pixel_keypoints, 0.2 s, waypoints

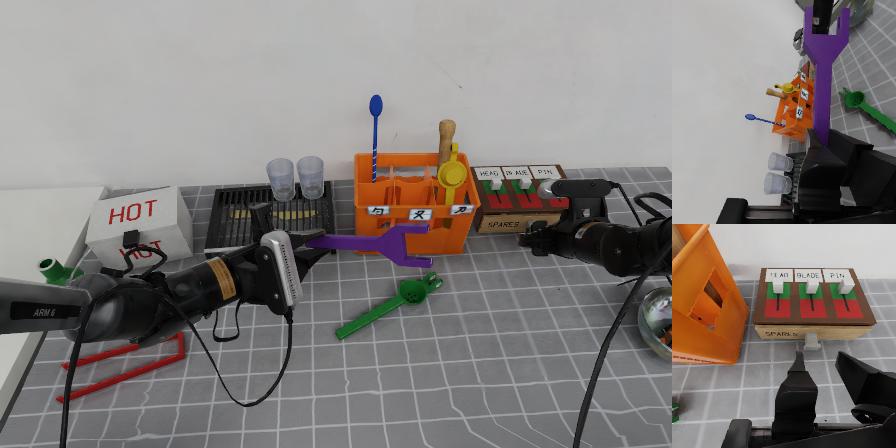R 354 17 678, 2 -5 100, 100 -2 -2, 46. L -25 26 549, 77 -29 57, 15 95 27, 18. Camera 589, -3 -66 -75

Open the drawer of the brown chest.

R745522527684512522723511522 L403577499484541495481520503
